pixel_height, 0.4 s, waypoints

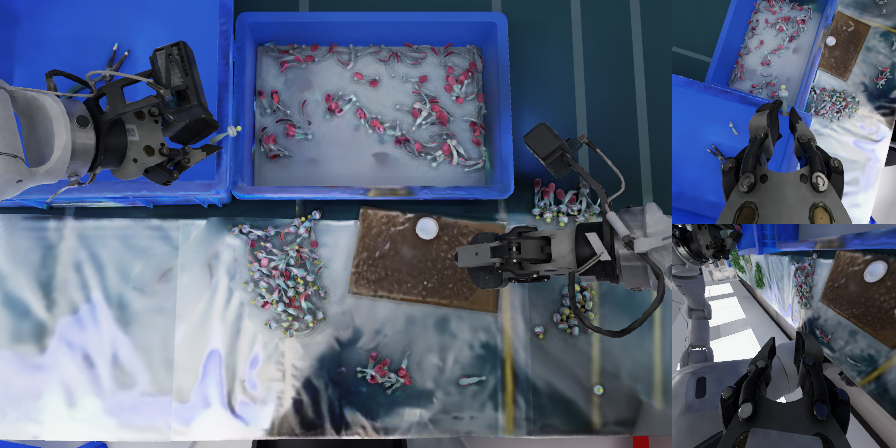R 138 709 76, -87 50 0, 50 87 -1, 25. L -143 734 208, 68 70 19, 30 -3 -95, 8. Camera 898, 0 99 16, 100 0 0

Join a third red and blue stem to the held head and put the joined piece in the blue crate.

R469259190500500500501 L146092158496485520492
